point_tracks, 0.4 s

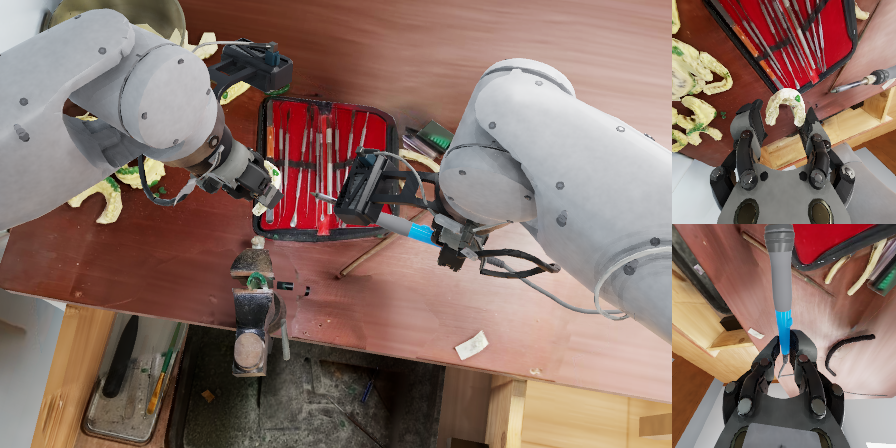R 125 21 719, -1 34 94, 37 -87 32, 13. L -94 -42 739, 25 27 93, 83 44 -35, 55. Camera 778, 0 -33 -94
0: (476.7, 202.7, 0.606)
1: (448.3, 257.4, 0.714)
2: (457.9, 230.5, 0.724)
10: (203.0, 143.8, 0.627)
11: (277.5, 200.3, 0.725)
12: (224.4, 171.9, 0.752)

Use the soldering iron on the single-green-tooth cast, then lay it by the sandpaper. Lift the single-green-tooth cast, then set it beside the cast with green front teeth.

0: (465.5, 198.0, 0.604)
1: (441.7, 247.7, 0.714)
2: (447.9, 231.2, 0.720)
10: (213.8, 143.4, 0.627)
11: (272.8, 192.5, 0.732)
12: (248.2, 180.1, 0.744)
